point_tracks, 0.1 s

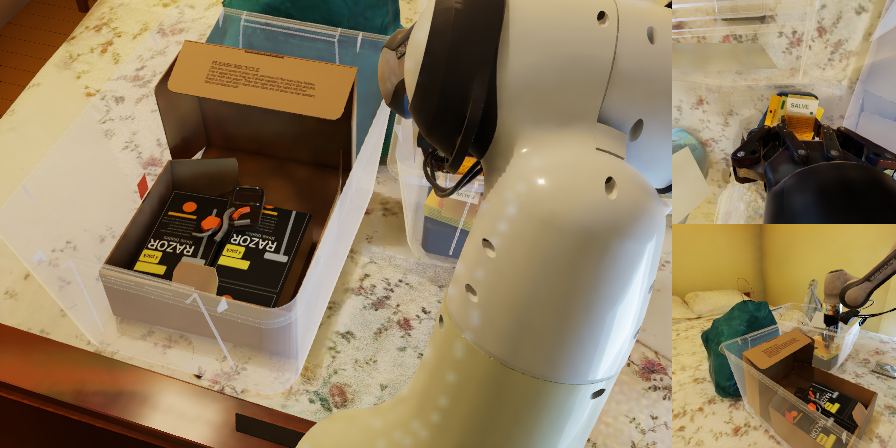R 191 -58 1107, 6 67 74, -97 -13 20, 49. Camera 936, 0 -66 -75
0: (471.6, 121.0, 1.019)
1: (489.6, 187.1, 1.100)
2: (442.4, 181.7, 1.114)

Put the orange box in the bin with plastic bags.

0: (471.8, 124.6, 1.027)
1: (475.9, 188.2, 1.113)
2: (456.4, 185.9, 1.119)
